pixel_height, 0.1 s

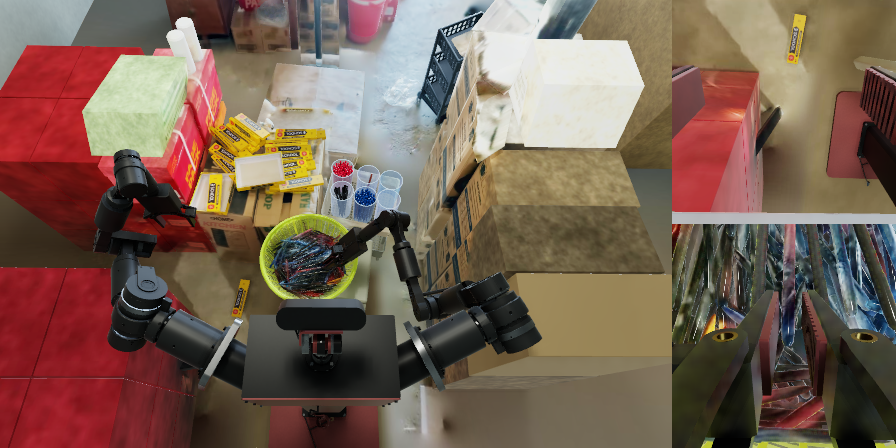R -4 1401 567, -56 82 -14, -23 1 97, 14. L -483 1086 574, -1 100 4, 100 1 3, 86. Camera 1442, 2 88 47, 100 -2 0

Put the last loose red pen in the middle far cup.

R327265040500500500492 L179225356500500500500
